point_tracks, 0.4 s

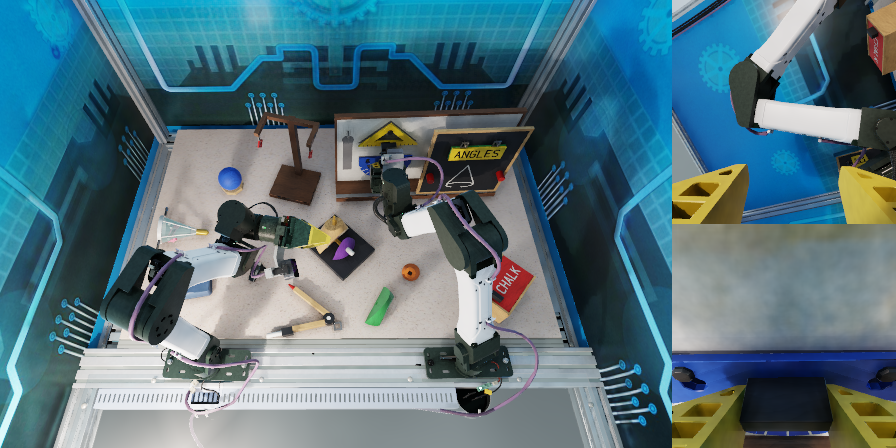R 141 -165 1074, -4 -72 70, 100 -5 1, 40. L -28 30 792, 97 16 -17, 16 9 98, 50. Camera 961, -1 -50 -87
0: (391.7, 193.8, 0.990)
1: (375.2, 166.3, 1.073)
2: (396.2, 165.4, 1.074)
10: (268.9, 229.0, 0.813)
11: (325.8, 239.3, 0.826)
12: (319.5, 237.4, 0.758)

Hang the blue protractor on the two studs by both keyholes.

0: (391.8, 195.5, 0.974)
1: (372.0, 166.6, 1.055)
2: (399.5, 165.7, 1.056)
10: (268.9, 228.9, 0.813)
11: (325.9, 239.3, 0.827)
12: (319.5, 237.4, 0.758)
